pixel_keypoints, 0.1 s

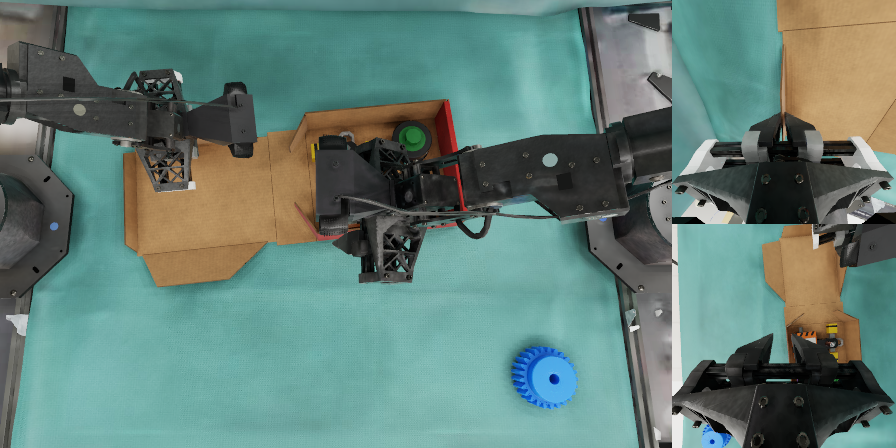R 8 3 553, -55 19 81, -2 -98 22, 30. L -222 -124 669, -6 -8 99, 9 99 9, 3. Camera 680, 2 -21 -98

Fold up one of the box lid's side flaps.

R574471500507532501506477499 L319331500349375498347357502
